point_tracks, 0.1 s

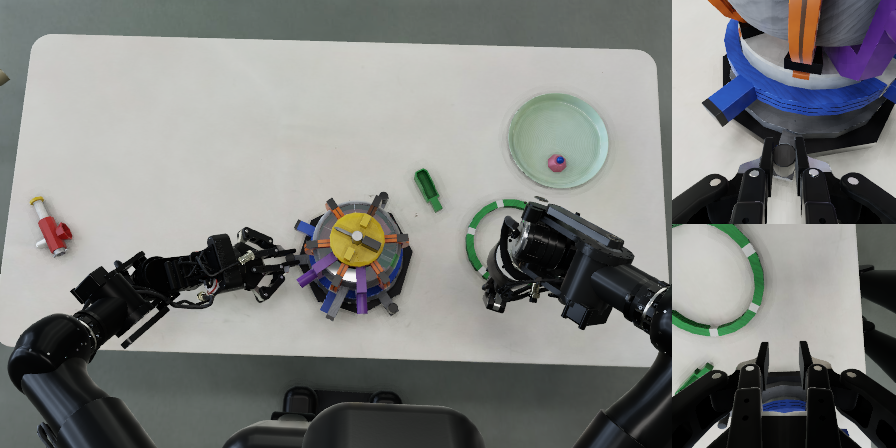R 256 91 1220, -5 26 96, -30 92 -26, 29. L -83 61 1329, 77 -12 63, 31 93 -20, 18. Camera 1358, 0 -21 -98
0: (512.2, 264.1, 1.104)
1: (495.5, 265.4, 1.226)
2: (488.3, 293.3, 1.213)
10: (232.1, 268.6, 1.254)
11: (292.9, 268.4, 1.325)
12: (286.6, 248.2, 1.333)

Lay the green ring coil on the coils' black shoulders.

0: (510.1, 262.0, 1.125)
1: (502.3, 264.8, 1.247)
2: (494.9, 293.0, 1.234)
10: (232.2, 268.7, 1.254)
11: (292.9, 268.4, 1.325)
12: (286.7, 248.4, 1.333)
